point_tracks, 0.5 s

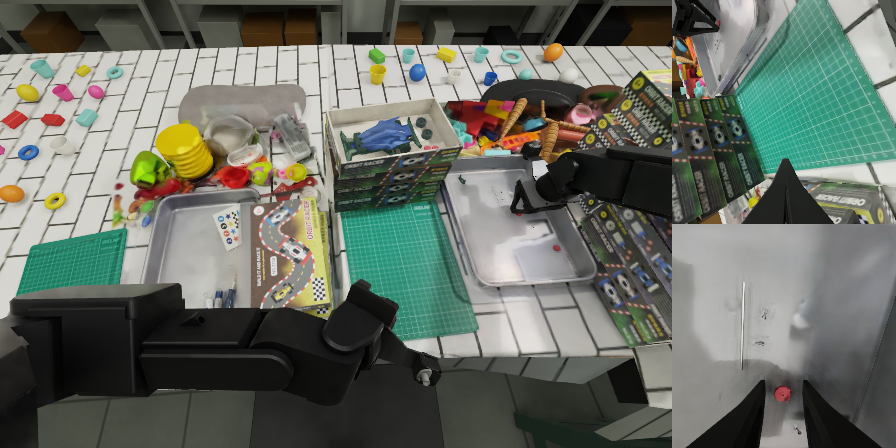R 410 -37 660, -4 35 94, 98 -16 10, 28. L 75 123 467, 47 -15 87, -30 90 32, 0. Base. Camera 580, -1 -49 -87
0: (562.0, 181.3, 0.548)
1: (511.2, 209.1, 0.658)
2: (531.2, 205.9, 0.663)
10: (350.6, 339.4, 0.363)
11: (381.5, 307.6, 0.470)
12: (386.0, 297.2, 0.464)
base: (0.000, 0.000, 0.000)

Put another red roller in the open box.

0: (561.3, 183.7, 0.549)
1: (510.7, 211.6, 0.658)
2: (530.9, 208.4, 0.664)
10: (350.5, 339.5, 0.363)
11: (381.5, 307.7, 0.470)
12: (386.0, 297.3, 0.464)
